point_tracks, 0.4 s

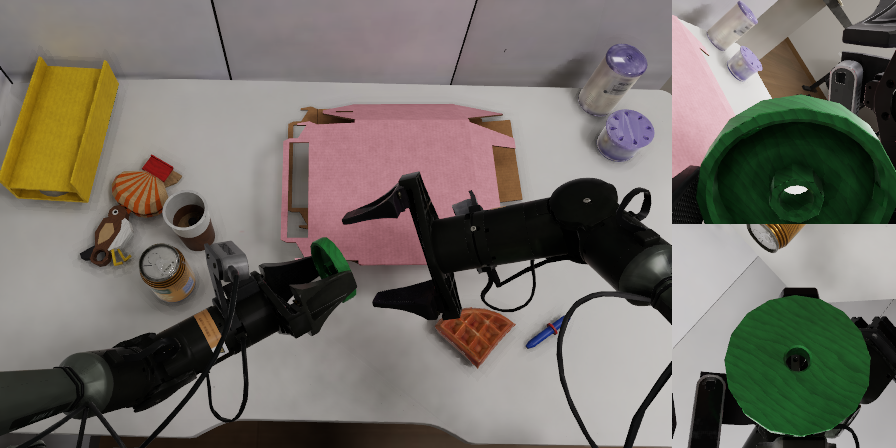R 38 38 650, -89 19 41, 33 89 32, 96. L -9 56 670, 85 -43 32, 41 15 -90, 77. Camera 863, 1 -40 -91
0: (478.5, 239.1, 0.602)
1: (353.6, 211.4, 0.632)
2: (386.5, 303.0, 0.669)
10: (233.0, 324.4, 0.631)
11: (346.7, 283.7, 0.626)
12: (312.3, 264.6, 0.713)

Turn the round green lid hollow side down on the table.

0: (471.8, 241.5, 0.608)
1: (348.8, 213.3, 0.640)
2: (381.7, 304.4, 0.676)
10: (234.8, 322.1, 0.627)
11: (347.1, 280.4, 0.624)
12: (317.3, 262.4, 0.701)
